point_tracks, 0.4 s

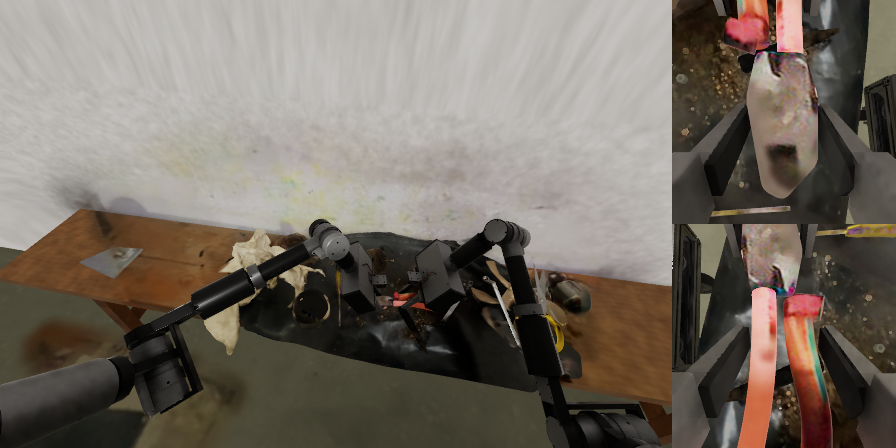R 184 196 772, -50 62 61, 4 -68 73, 38. L 114 206 774, 50 65 57, -4 68 -74, 35. Base. Camera 804, 0 -73 -68
0: (437.7, 274.7, 0.700)
1: (406.9, 307.5, 0.751)
2: (404.0, 288.6, 0.793)
10: (358.5, 276.5, 0.706)
11: (379.6, 310.4, 0.754)
12: (378.2, 292.4, 0.795)
base: (0.000, 0.000, 0.000)

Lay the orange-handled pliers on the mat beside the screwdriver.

0: (437.6, 274.1, 0.699)
1: (407.4, 310.5, 0.744)
2: (403.5, 285.1, 0.800)
10: (357.9, 277.5, 0.707)
11: (378.6, 309.7, 0.760)
12: (377.5, 295.1, 0.793)
